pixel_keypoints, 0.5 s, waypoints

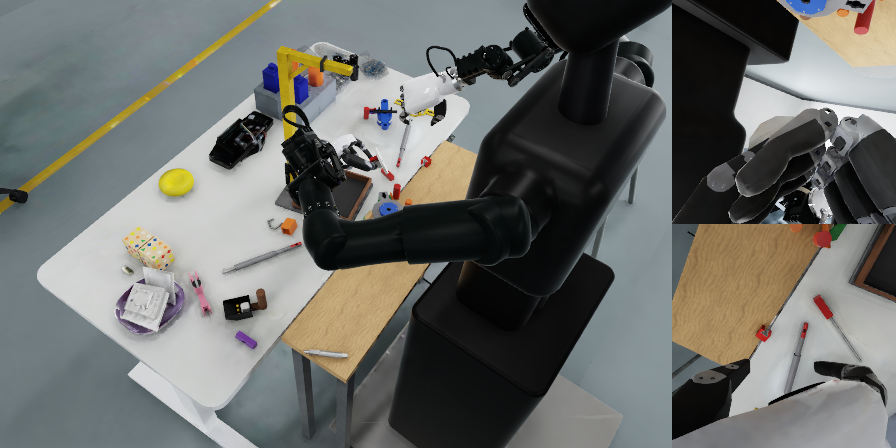R 206 -250 1390, 3 55 83, -100 -3 6, 51, tips -14 109 193, -15 184 200, -26 128 150, -48 134 143, -69 139 137. L 88 -136 1272, 94 18 29, -13 -60 79, 17, tips 57 136 191, 60 177 200, 60 135 146, 80 139 136, 101 145 128. Camera 1143, 0 -62 -78

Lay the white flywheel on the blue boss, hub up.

R588294500599350500568349500t500500500i500500500 L486408508537407494539414505t500500500
